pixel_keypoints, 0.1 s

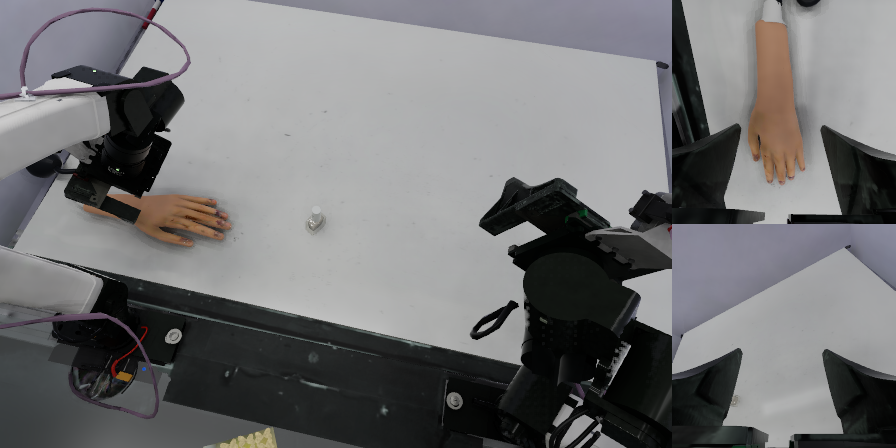R 239 -18 511, 35 -78 52, 84 51 20, 93. L -329 -52 757, -50 28 82, 22 -87 43, 93. Camera 722, -1 -45 -89

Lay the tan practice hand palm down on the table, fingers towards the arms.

L313412496315413496286498494
